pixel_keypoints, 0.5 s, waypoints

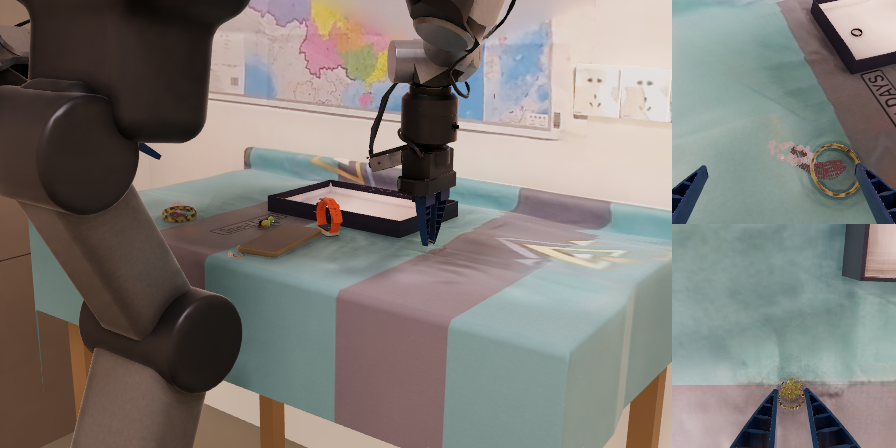R 151 20 1349, 0 97 25, 59 -20 78, 17. L -358 -136 1551, 65 43 63, 59 23 -77, 101. Camera 398, 0 -97 -26

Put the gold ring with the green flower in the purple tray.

R562370555551471575565464566
